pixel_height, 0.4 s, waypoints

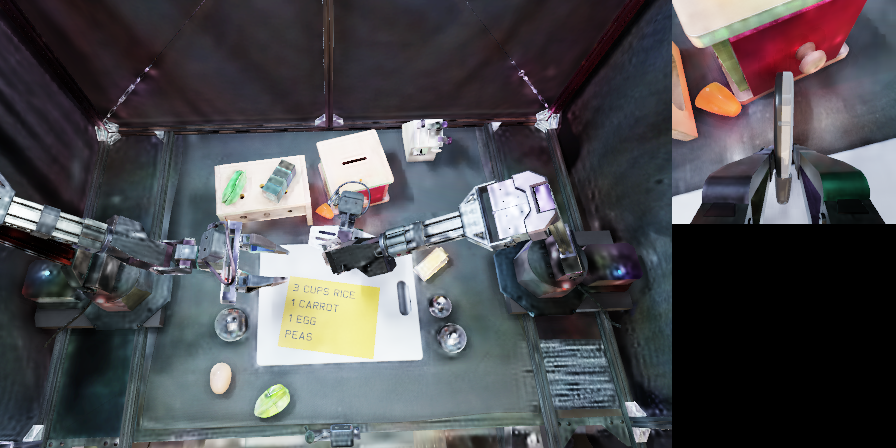R 36 933 379, 13 81 57, 98 -1 -21, 13. L -95 775 250, 98 18 -1, 2 0 100, 46. Camera 972, 1 92 40, 100 -1 0

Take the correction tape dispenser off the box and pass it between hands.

R354234139500475501487 L283266196500500500499
